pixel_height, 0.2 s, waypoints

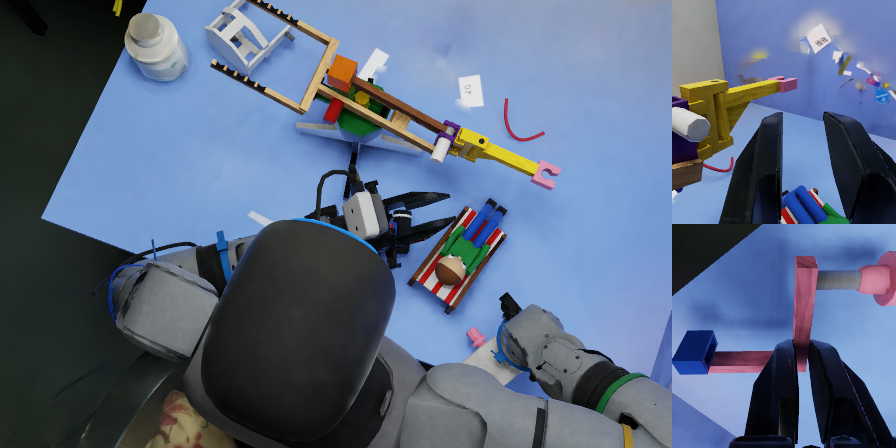R 231 961 60, 16 99 1, -59 9 80, 7. L 122 845 206, 96 -17 23, 24 0 -97, 22. Camera 1008, 0 98 22, 100 0 0

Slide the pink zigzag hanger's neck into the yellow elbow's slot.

R521345053498499502493 L444209164500499500499
